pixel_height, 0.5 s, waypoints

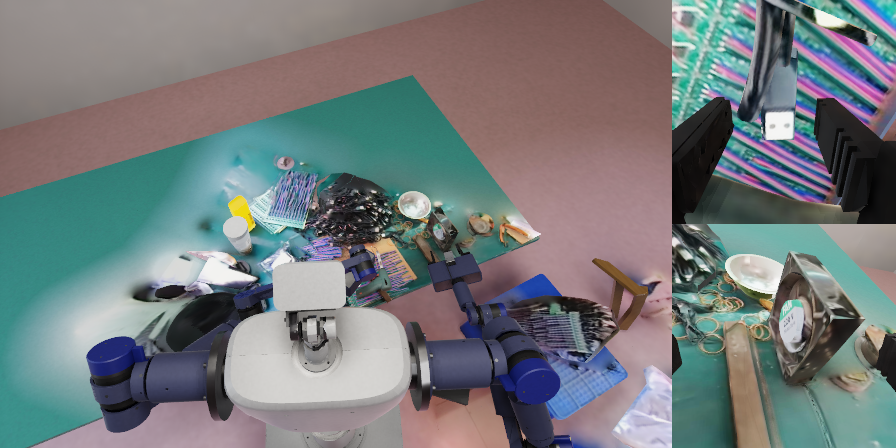R 348 1202 616, -6 37 93, 95 -25 16, 82. L 49 1321 550, 2 100 5, 61 -6 79, 34. Camera 1349, -2 85 52, 100 2 0

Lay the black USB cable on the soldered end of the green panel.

R444251148500500500500 L357284027500500500512
